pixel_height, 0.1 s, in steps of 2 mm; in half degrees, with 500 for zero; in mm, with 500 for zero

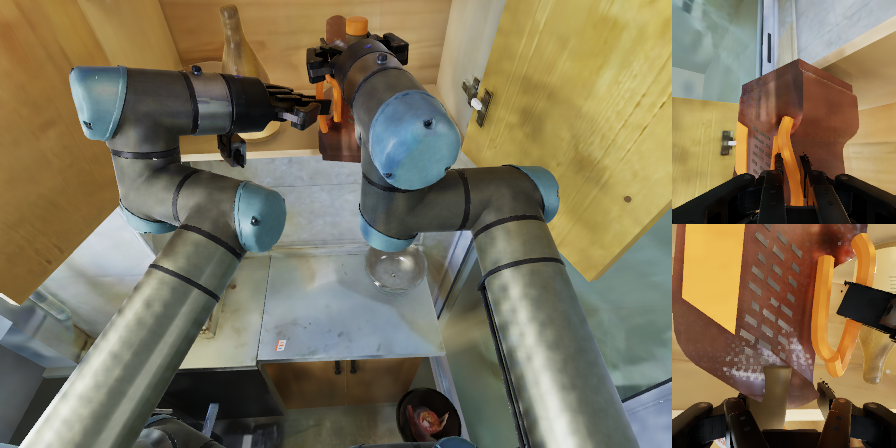R 8 167 545, -20 1 98, -98 9 -20, 63. L -36 251 512, 73 32 61, -63 -2 77, 17. Camera 1123, -2 73 69, 100 3 0

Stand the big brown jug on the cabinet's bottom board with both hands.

R346036479501501500460 L321099437501501500483
